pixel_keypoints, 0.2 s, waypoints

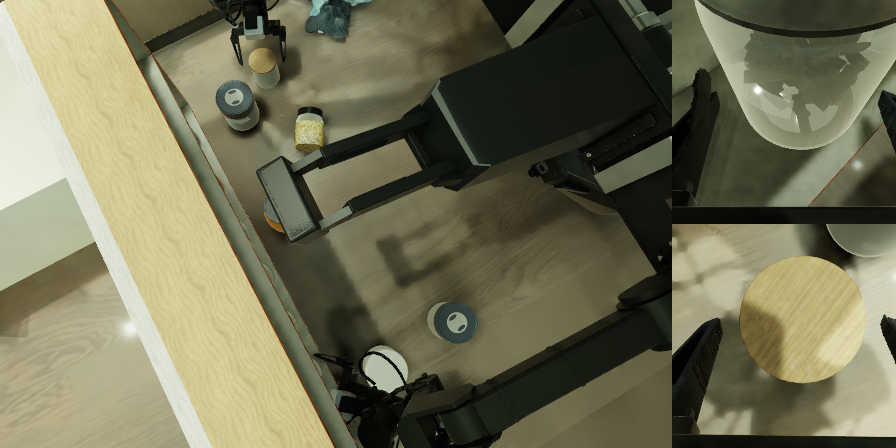R -184 -412 1066, 3 73 68, -100 6 -2, 100. L -46 317 859, -89 -16 43, 26 -95 19, 97. Camera 1055, 0 -18 -98

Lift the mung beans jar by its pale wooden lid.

R420183506444258504412261505 L552766488506689502489783496
